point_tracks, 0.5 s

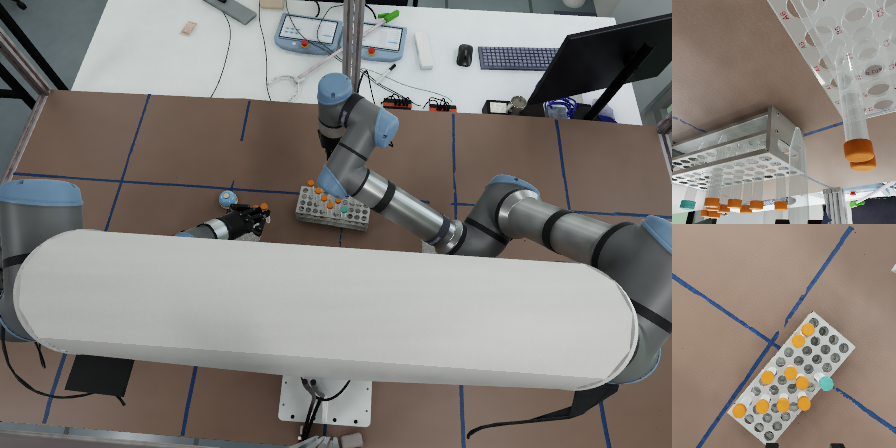R -4 -170 1246, 0 42 91, 51 78 -36, 36. L -221 -37 1352, 55 -33 76, -75 -60 28, 15. Camera 1394, 0 -42 -91
0: (334.7, 138.0, 1.137)
1: (329.7, 156.1, 1.256)
2: (339.8, 170.8, 1.236)
10: (234.6, 225.0, 1.260)
11: (259.2, 208.5, 1.357)
12: (267.3, 215.3, 1.347)

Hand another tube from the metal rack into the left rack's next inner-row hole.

0: (334.8, 138.0, 1.137)
1: (329.7, 156.2, 1.256)
2: (339.9, 170.8, 1.236)
10: (216.6, 232.8, 1.255)
11: (242.5, 215.5, 1.351)
12: (247.4, 219.1, 1.346)
